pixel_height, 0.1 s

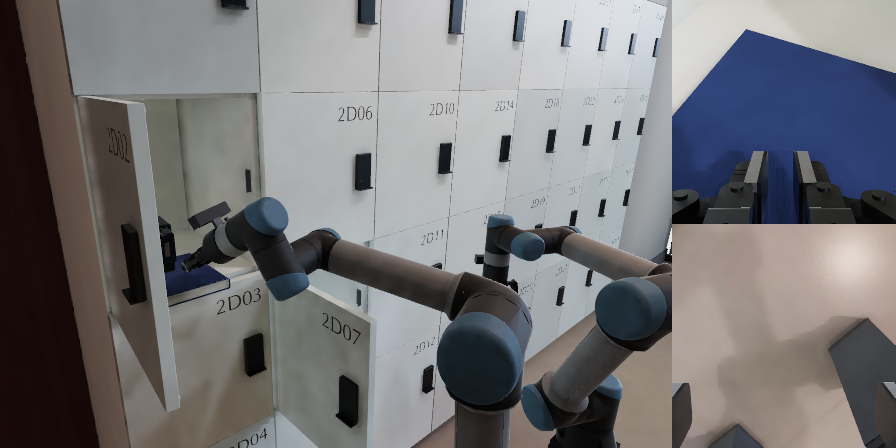R 494 681 1284, -1 100 -5, 100 1 -3, 85. L -327 393 949, -71 54 46, 49 -10 87, 14. Camera 888, 0 30 95, 100 0 0

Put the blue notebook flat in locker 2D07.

R491309207 L197265508521487484541
